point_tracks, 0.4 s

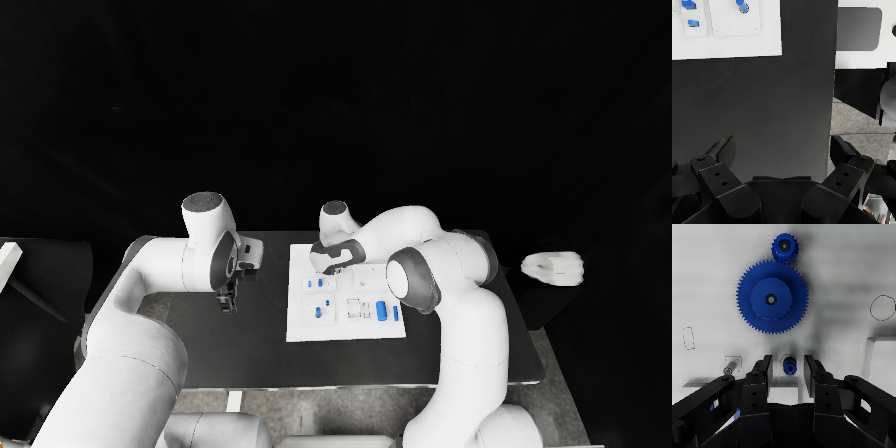R -13 164 1257, -3 65 76, 100 -2 5, 29. L -251 175 878, -3 66 75, 1 75 -66, 85. Camera 1093, 2 -65 -76
0: (333.1, 249.9, 1.166)
1: (325.5, 269.7, 1.256)
2: (339.2, 269.3, 1.259)
10: (226.2, 266.5, 0.788)
11: (232.0, 313.0, 0.843)
12: (239.6, 276.1, 0.913)

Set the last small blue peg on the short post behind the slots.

0: (333.7, 250.1, 1.165)
1: (326.2, 270.1, 1.255)
2: (339.9, 269.7, 1.257)
